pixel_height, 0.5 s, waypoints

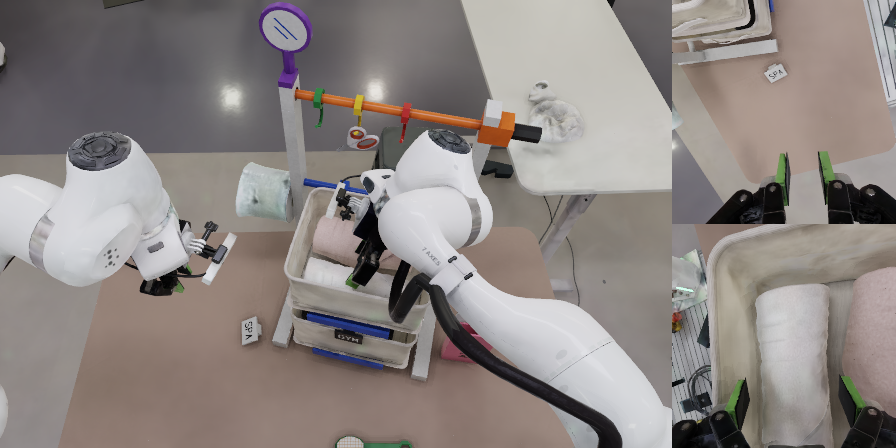R 35 881 473, -39 91 -14, 23 24 94, 84. L -270 788 406, 2 100 3, -25 3 -97, 30. Camera 1233, 0 84 55, 100 0 0

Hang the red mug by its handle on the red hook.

R375244428500500500501 L180278445500500500499
